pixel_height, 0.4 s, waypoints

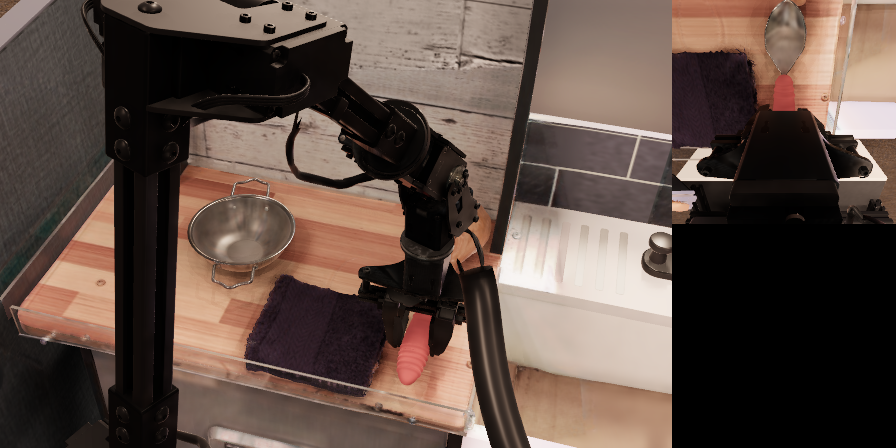R 65 522 462, 0 100 0, 96 0 -28, 22. Camera 560, 0 66 75, 100 0 0

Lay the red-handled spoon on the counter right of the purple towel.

R428351023500500501478
